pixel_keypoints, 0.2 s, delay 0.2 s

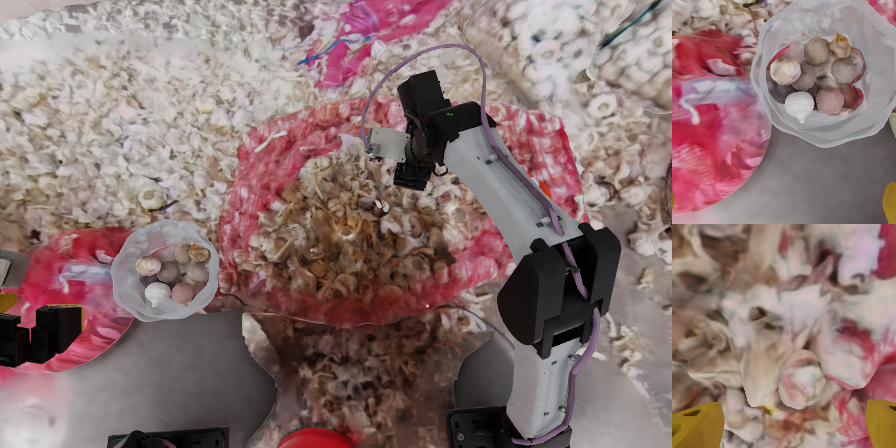R 150 -128 739, -2 0 100, 21 -98 1, 66. L -409 115 504, 8 -16 98, 99 14 -6, 94. Camera 789, 0 -34 -94

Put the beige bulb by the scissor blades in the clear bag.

R599387473579442477588374478 L124688500248633500168613500
